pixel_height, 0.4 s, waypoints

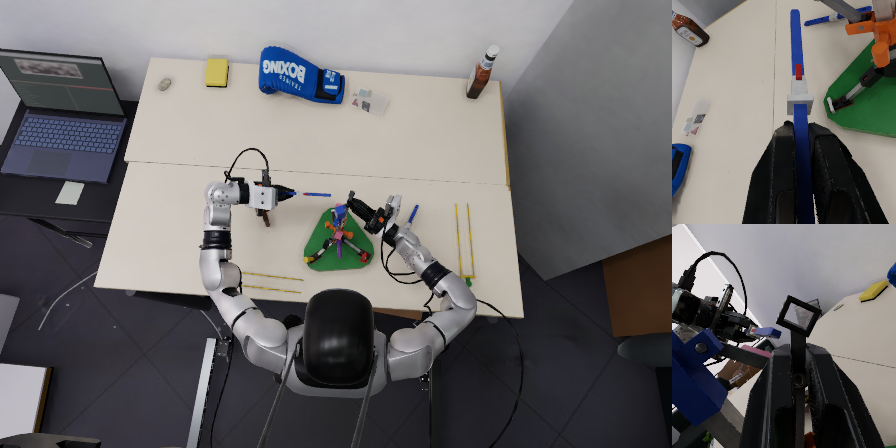R 52 885 371, -80 -21 57, 38 56 74, 7. L -103 874 390, 85 47 23, -5 51 -86, 7. Camera 1079, 1 94 33, 100 -1 0

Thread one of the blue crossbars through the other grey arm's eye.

R352202195500500500493 L289191214502500497493
